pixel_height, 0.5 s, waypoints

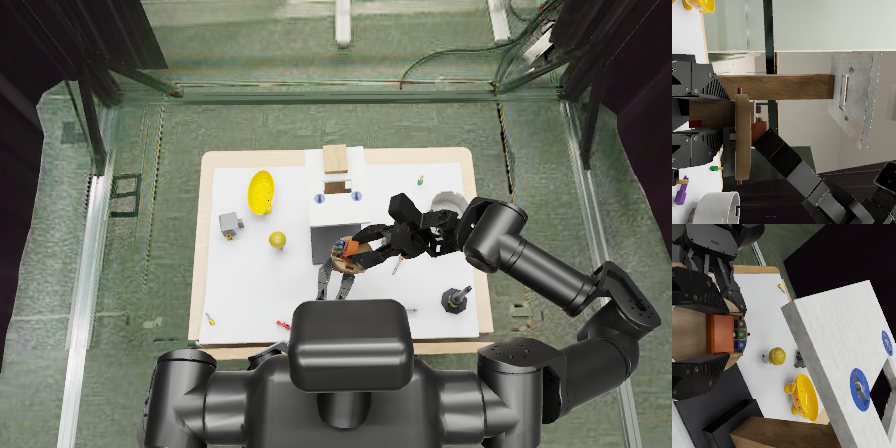R 54 1139 342, -76 66 -1, 22 27 94, 47. L 18 1191 327, 24 -7 97, 97 1 -24, 28. Camera 1334, 1 94 34, 100 -1 0

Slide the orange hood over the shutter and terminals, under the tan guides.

R354249194501501499487 L341262144500502499486
